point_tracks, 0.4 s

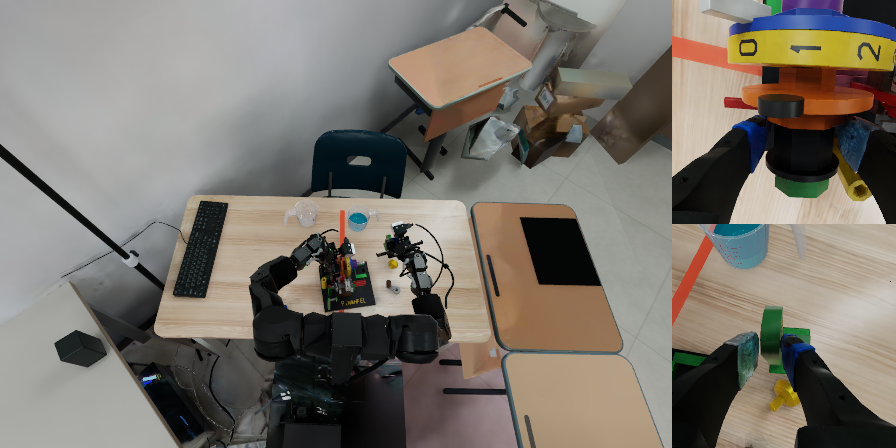R 197 59 1261, -24 -29 93, 95 -26 17, 14. L -2 152 1271, 31 43 85, 18 85 -50, 44. Camera 1268, 2 -50 -87
0: (404.7, 252.5, 1.149)
1: (386.3, 241.7, 1.258)
2: (395.0, 239.1, 1.263)
10: (324.3, 254.1, 1.169)
11: (337.1, 274.0, 1.255)
12: (334.0, 257.9, 1.286)

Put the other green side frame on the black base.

0: (391.5, 267.1, 1.123)
1: (378.5, 252.2, 1.233)
2: (384.0, 251.2, 1.235)
10: (324.3, 254.0, 1.169)
11: (336.0, 268.3, 1.266)
12: (335.0, 263.3, 1.275)
